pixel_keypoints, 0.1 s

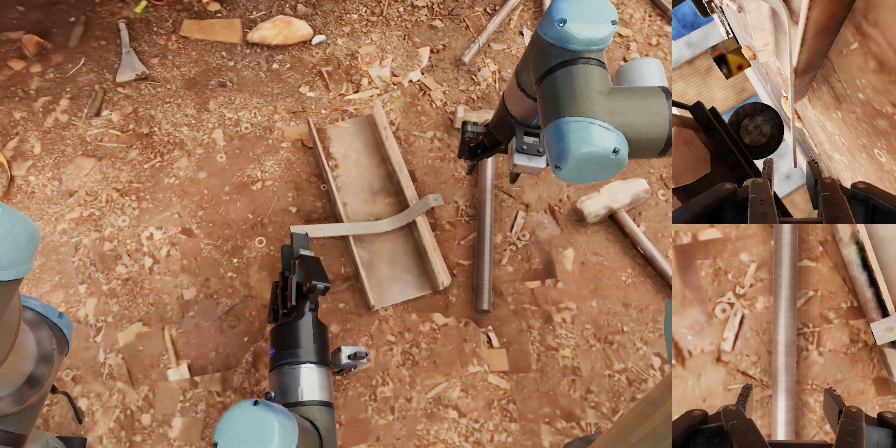R 234 -80 918, -8 43 90, -99 -15 -2, 62. L -57 33 825, -8 -86 50, -48 48 74, 29. Camera 867, -2 -40 -92

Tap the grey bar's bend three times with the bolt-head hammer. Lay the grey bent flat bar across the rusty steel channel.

R687335470687414474630401473 L447678457436559463452533457
